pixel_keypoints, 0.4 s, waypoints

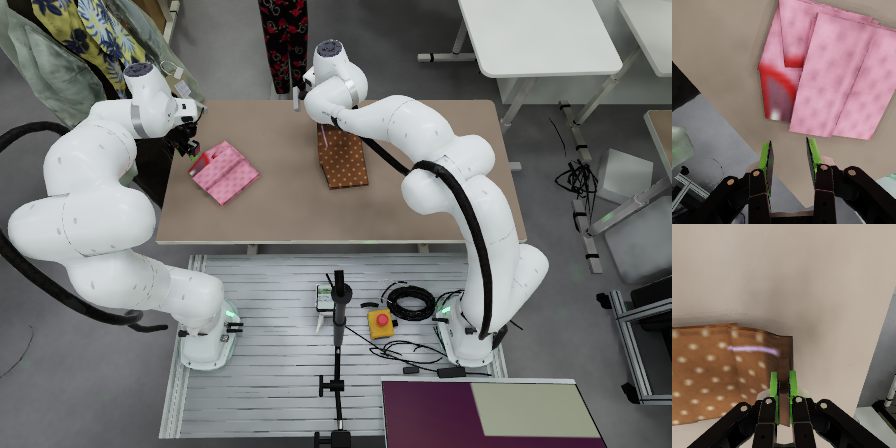R -21 -361 1326, -3 30 95, -10 -95 29, 12. L -476 -223 1220, 0 42 91, 89 41 -19, 39. Camera 1129, 1 -43 -90

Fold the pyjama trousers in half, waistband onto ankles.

R495322527494356526494348523 L339361500362403499345391501
